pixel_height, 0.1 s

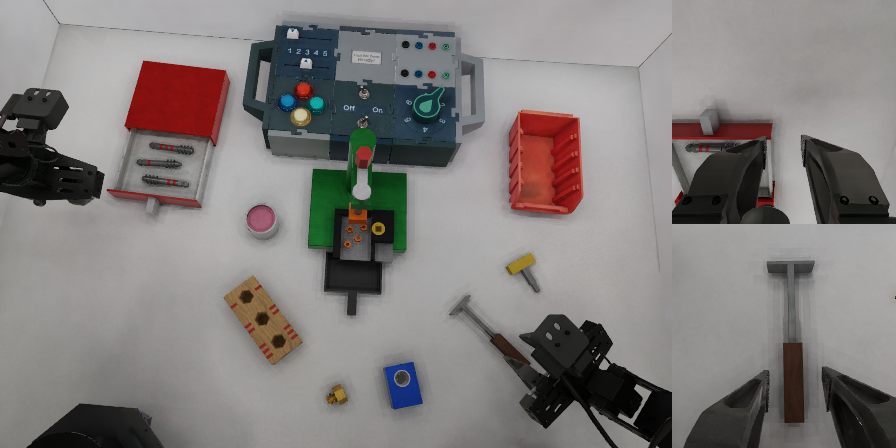R 283 728 26, -38 84 38, 70 -1 71, 35. L -383 690 259, 2 99 14, -99 0 12, 30. Camera 774, 1 96 29, 100 -1 0

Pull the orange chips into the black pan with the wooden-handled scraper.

R516352034500500500501 L078193083500500500501
